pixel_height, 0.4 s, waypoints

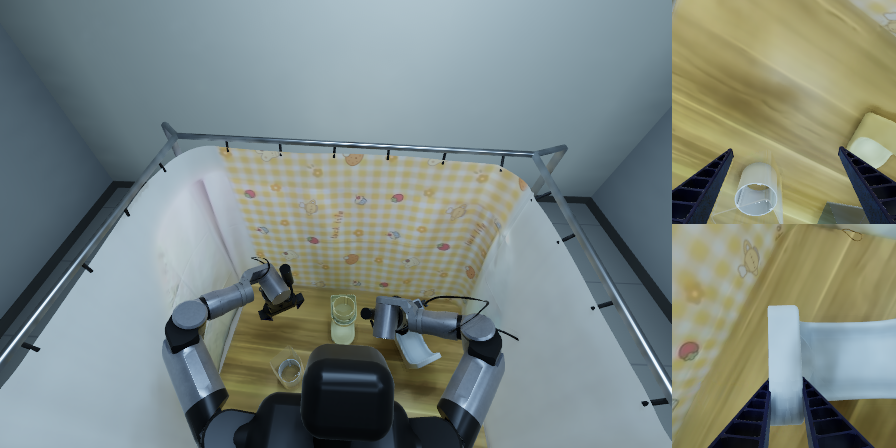R 259 1107 492, 42 82 39, 38 23 -90, 27. L -192 1103 512, -1 99 15, 90 -6 43, 103. Camera 1278, 0 75 66, 100 -1 0

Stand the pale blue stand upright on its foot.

R398312201524504505480 L291327186498491505501
